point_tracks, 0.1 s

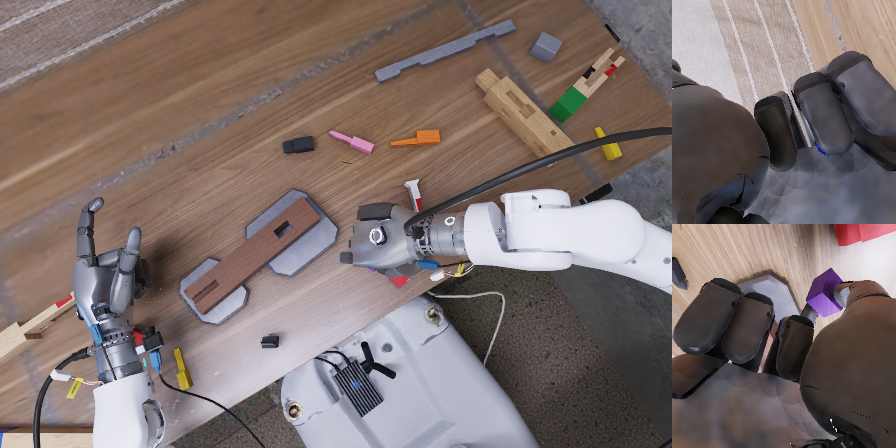R 57 65 698, -4 34 94, 89 44 -12, 18, tips -20 -150 233, -16 -171 232, -4 -138 138, 19 -142 130, 32 -145 124. L -297 -3 614, 53 -85 4, -71 -42 57, 94, tips -62 117 230, -64 226 227, -18 138 131, 4 142 127, 22 145 123. Camera 768, 0 -21 -98
0: (381.3, 241.8, 0.585)
1: (360.5, 258.6, 0.700)
2: (381.5, 269.2, 0.695)
3: (-0.020, -0.150, 0.233)
4: (-0.016, -0.171, 0.232)
5: (-0.004, -0.138, 0.138)
6: (0.019, -0.142, 0.130)
7: (0.032, -0.145, 0.124)
10: (81.0, 294.0, 0.609)
11: (111.2, 206.5, 0.646)
12: (146.2, 239.7, 0.582)
13: (-0.062, 0.117, 0.230)
14: (-0.064, 0.226, 0.227)
15: (-0.018, 0.138, 0.131)
16: (0.004, 0.142, 0.127)
17: (0.022, 0.145, 0.123)

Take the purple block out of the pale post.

0: (354.1, 279.2, 0.582)
1: (338.9, 292.2, 0.696)
2: (349.9, 298.0, 0.694)
